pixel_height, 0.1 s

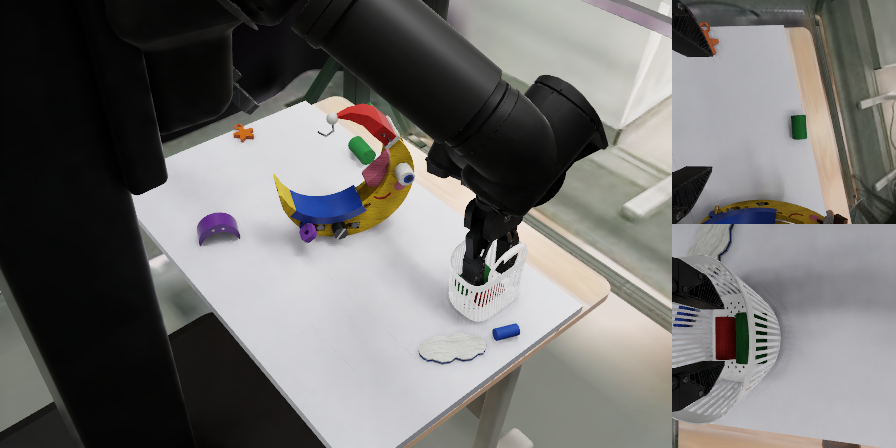R 259 843 785, 8 99 -10, 78 0 63, 56. L -158 720 1125, 53 82 23, 39 1 -92, 105. Camera 898, 0 68 73, 100 0 0

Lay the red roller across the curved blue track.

R490283041500500500501 L251099177500500500501
